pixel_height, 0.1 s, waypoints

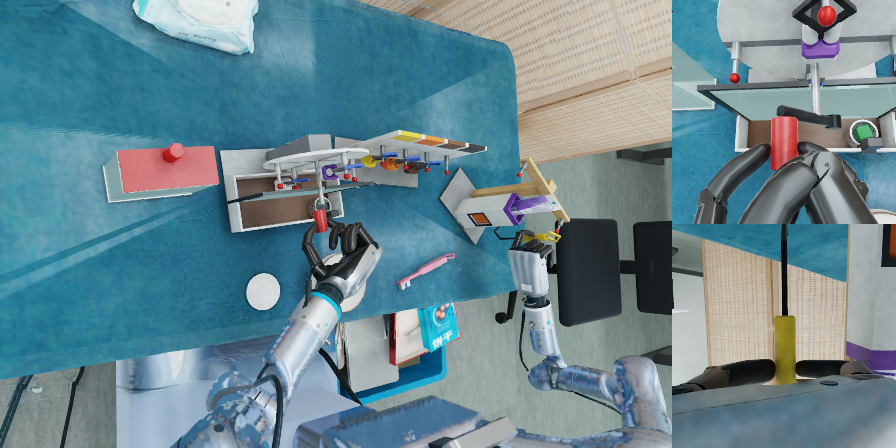R 971 628 30, 64 29 71, -74 0 67, 15, tips -5 100 107, -24 113 138, -25 80 84, -39 82 69, -57 80 61. L 385 623 44, -19 81 55, 98 11 16, 19, tips 24 95 111, 55 111 138, 46 80 85, 53 84 62, 67 80 48. Camera 797, 55 83 6, 83 -55 0

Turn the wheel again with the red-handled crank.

R536238170501501500486t499499502i500499500 L320224173500500500481t500500500i500500500
